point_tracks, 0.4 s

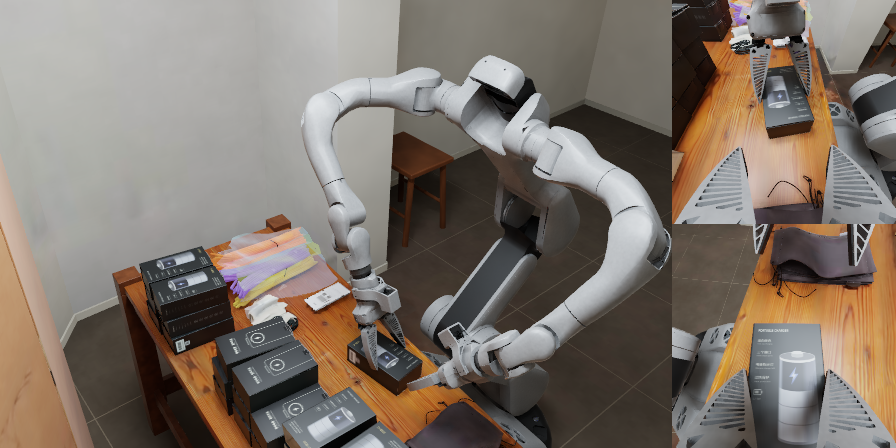R 139 349 1778, 30 92 26, -71 40 -59, 102. L 231 375 1642, -37 34 87, 82 -32 47, 110. Base. Head 0 49. Camera 1353, 0 -83 -56
0: (375.3, 315.1, 1.746)
1: (402.8, 343.3, 1.814)
2: (372.6, 366.7, 1.742)
10: (455.3, 368.8, 1.538)
11: (449.3, 364.9, 1.673)
12: (409.5, 387.7, 1.611)
base: (0.000, 0.000, 0.000)
head: (0.000, 0.860)

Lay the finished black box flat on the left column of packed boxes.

0: (374.8, 286.8, 1.684)
1: (403.6, 316.9, 1.750)
2: (372.5, 339.8, 1.682)
10: (455.3, 368.8, 1.538)
11: (449.5, 364.7, 1.673)
12: (409.3, 387.8, 1.611)
head: (0.000, 0.858)
